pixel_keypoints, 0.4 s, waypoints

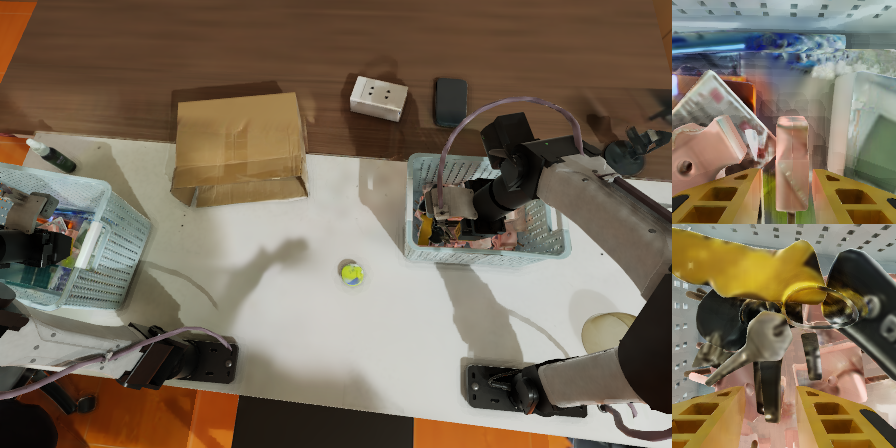R 233 -2 680, -23 33 92, -4 -94 33, 26. L -557 38 725, 10 -1 99, 98 14 -10, 25. Camera 719, -4 -32 -95

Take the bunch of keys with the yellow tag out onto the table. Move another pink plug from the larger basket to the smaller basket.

R664459495623504503621489490 L166534501231529502222527499
